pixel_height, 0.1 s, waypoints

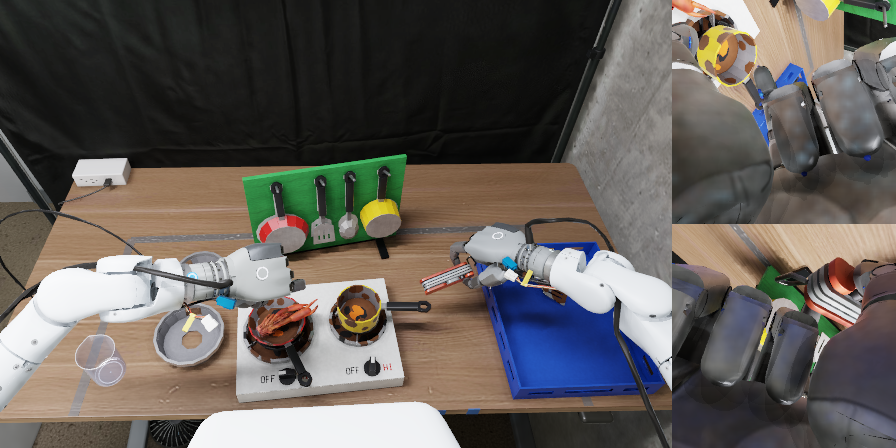R 262 844 609, -12 97 20, 33 23 -92, 28, tips -62 -144 232, -59 -182 233, -30 -144 134, -9 -147 130, 10 -154 122. L -102 748 505, 0 81 59, 89 -27 37, 49, tips -66 139 226, -65 199 226, -30 153 127, -9 155 123, 10 161 115. Camera 1013, 0 75 66, 100 0 0

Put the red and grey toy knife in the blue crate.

R489278145492518507472m500500500 L275288262482485492503t500500500i500500500r500500500
